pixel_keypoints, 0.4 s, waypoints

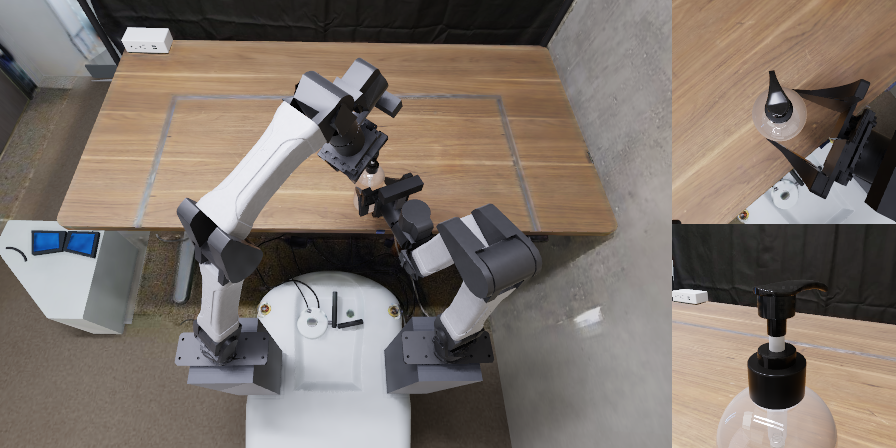R 89 -94 923, -40 -80 45, 92 -35 20, 74. L 20 -100 742, 26 12 96, 76 58 -28, 42. Camera 868, 2 -46 -89

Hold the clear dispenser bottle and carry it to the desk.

R555496500516447499550430499 L493399500523440499496413501
